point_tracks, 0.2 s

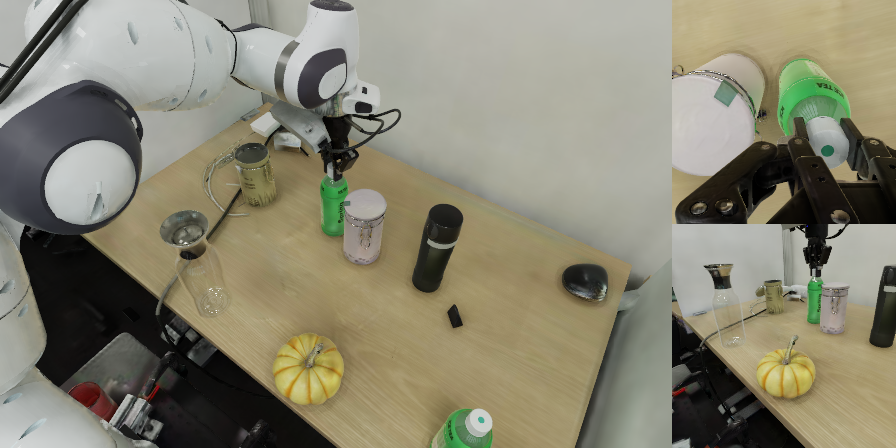R -7 -116 876, 0 66 75, -63 -59 51, 29. Camera 779, 0 -66 -75
0: (332.8, 125.4, 0.786)
1: (340.1, 177.3, 0.864)
2: (326.2, 165.6, 0.889)

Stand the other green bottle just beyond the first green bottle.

0: (333.1, 124.6, 0.786)
1: (336.2, 173.0, 0.871)
2: (330.6, 168.3, 0.882)
